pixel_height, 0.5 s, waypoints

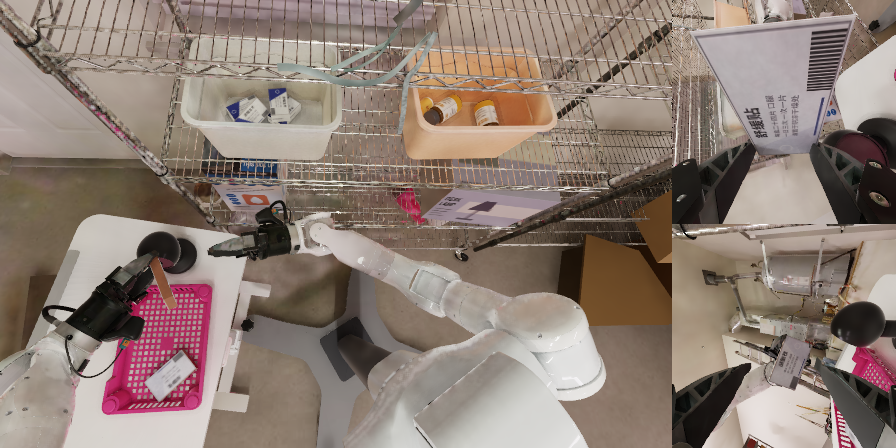R -204 665 132, -91 -32 -25, -34 94 5, 86. L -337 656 106, 44 32 84, -25 94 -23, 59. Camera 876, 8 95 29, 100 -8 0

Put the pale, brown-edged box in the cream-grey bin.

R178277211475474490501 L152263218500500500460
